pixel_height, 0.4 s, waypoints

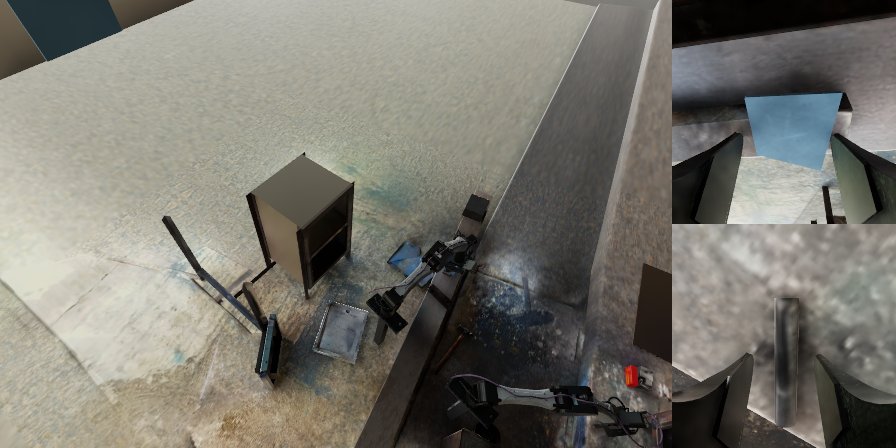R 1193 1718 227, 62 78 4, 6 0 -100, 50. L 657 1668 1001, 15 98 -10, -63 2 -78, 72. Camera 1971, 0 79 62, 100 0 0

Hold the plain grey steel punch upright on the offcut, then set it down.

R607424254500500500460 L451267295500499500479
